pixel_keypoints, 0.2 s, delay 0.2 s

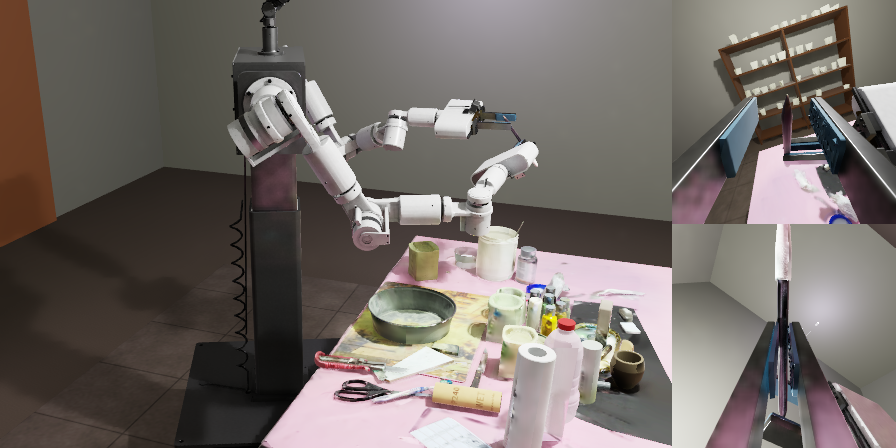R 496 -210 2040, 49 -45 74, -69 32 65, 7. L 460 -272 2029, 89 11 -44, -41 57 -71, 41. Base. Camera 905, 0 -94 -34

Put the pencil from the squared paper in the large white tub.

R669409500687381501681385499 L628345499670351506672346492 B500500500
